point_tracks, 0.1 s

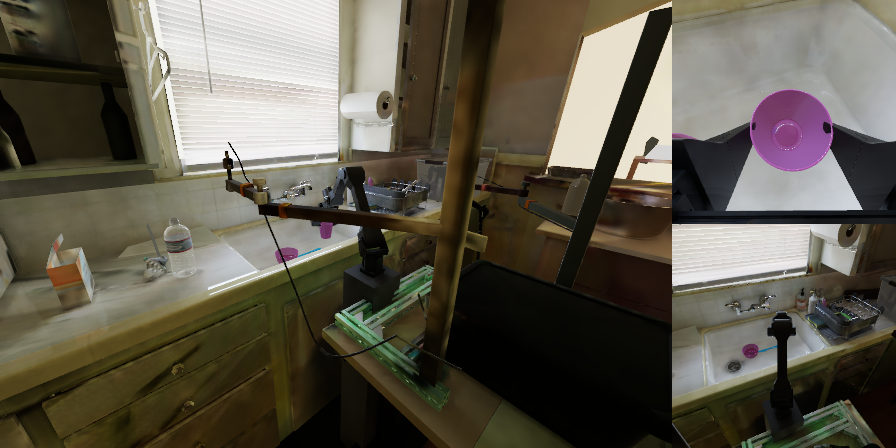R -55 8 1405, -22 49 84, 94 -12 31, 72. Camera 643, 1 -94 -35
0: (330.2, 213.8, 1.304)
1: (317.6, 226.4, 1.391)
2: (333.8, 224.4, 1.419)

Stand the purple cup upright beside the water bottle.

0: (330.5, 213.6, 1.301)
1: (318.5, 226.3, 1.388)
2: (333.7, 224.4, 1.415)
